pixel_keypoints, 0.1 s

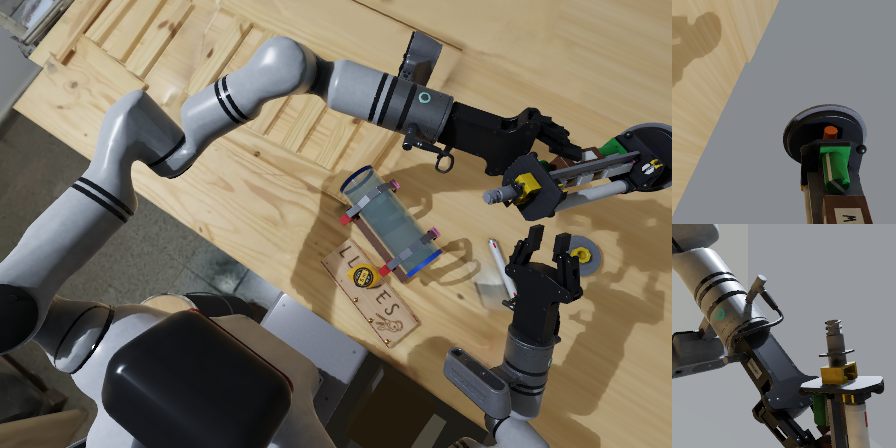R 258 21 417, -5 -94 -35, 44 30 -85, 28. L 249 -72 390, 94 34 -4, 14 -48 -86, 30. Camera 763, -10 -20 -97

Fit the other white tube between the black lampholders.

R701668507689533552729547546 L618354500723398535711415469
